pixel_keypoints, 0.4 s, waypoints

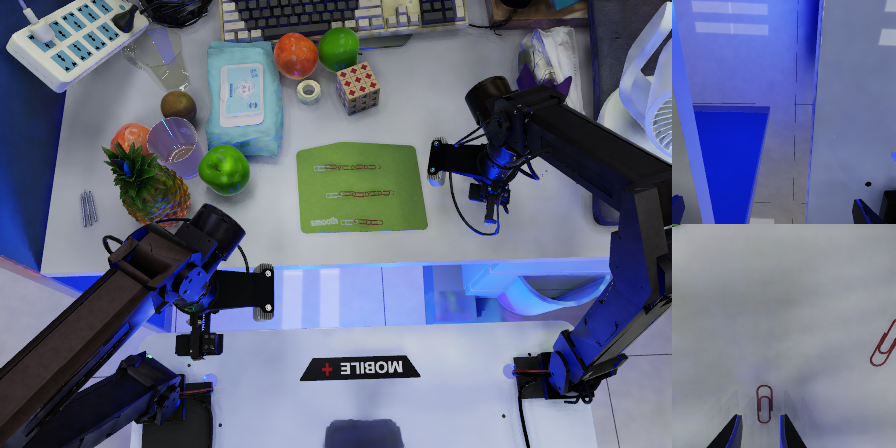R 243 -56 910, 2 33 94, 19 -93 32, 20. L -183 116 801, -1 31 95, 3 95 -31, 87. Camera 871, -1 -32 -95

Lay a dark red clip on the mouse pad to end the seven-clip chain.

R663408519643472516645436517 L355593500373676499377563501
